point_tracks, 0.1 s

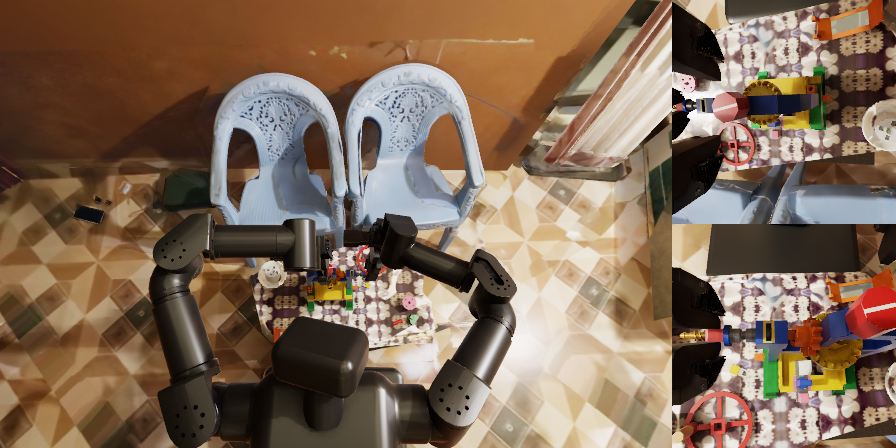R 111 168 1214, -19 62 76, -1 -77 63, 13. L -26 137 1136, 17 34 92, 1 -94 34, 56. Camera 1405, -1 -43 -90
0: (378.5, 253.7, 1.123)
1: (368.9, 277.6, 1.204)
2: (368.3, 269.2, 1.225)
10: (319.7, 257.4, 1.025)
11: (328.1, 255.4, 1.149)
12: (327.6, 278.7, 1.123)

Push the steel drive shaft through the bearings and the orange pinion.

0: (376.5, 253.4, 1.123)
1: (367.0, 275.6, 1.207)
2: (366.6, 270.6, 1.220)
10: (319.7, 257.5, 1.025)
11: (328.1, 255.4, 1.149)
12: (327.6, 278.7, 1.123)
